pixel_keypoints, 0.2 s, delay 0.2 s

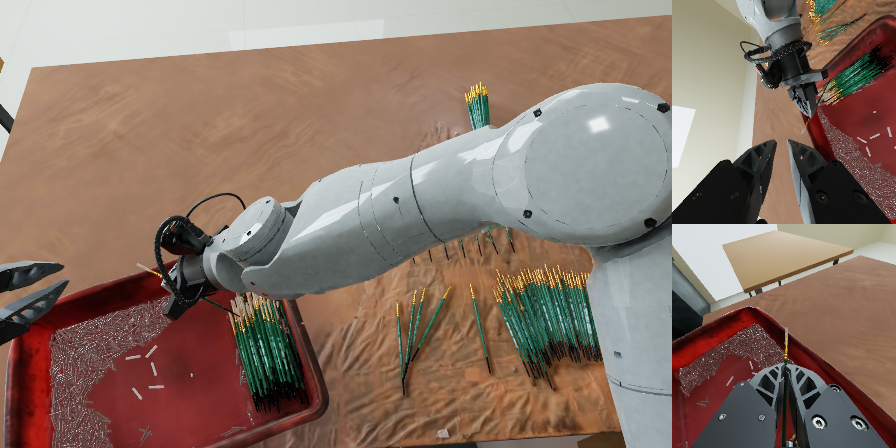R -242 84 659, -72 20 67, 35 -72 60, 4. L -326 62 511, 46 -31 83, 4 94 33, 13. Camera 751, 0 -51 -86

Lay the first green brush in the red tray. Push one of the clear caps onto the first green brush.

R373647542342640566353630560 L116660500
